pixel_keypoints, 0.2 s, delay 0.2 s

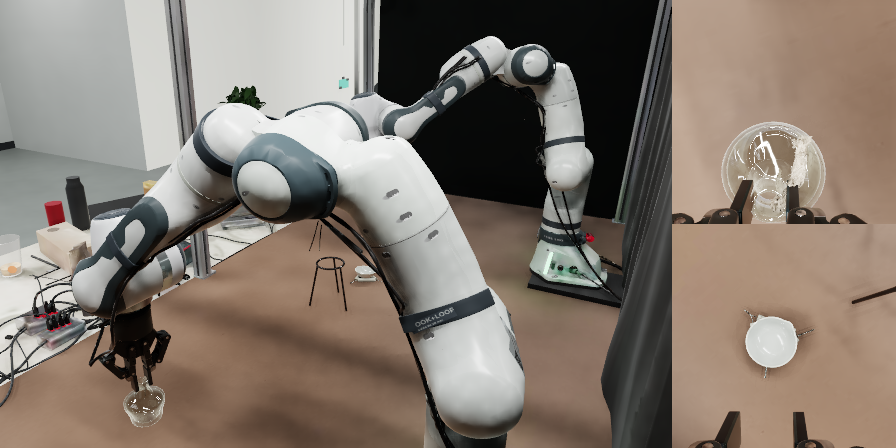R 78 -38 1593, -1 93 36, -93 13 -34, 34. L -384 309 1026, 0 93 36, 74 -25 63, 23. Camera 757, 0 -93 -36

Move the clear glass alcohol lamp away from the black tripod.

R526425500534480501516483499 L295658509309731502299739516
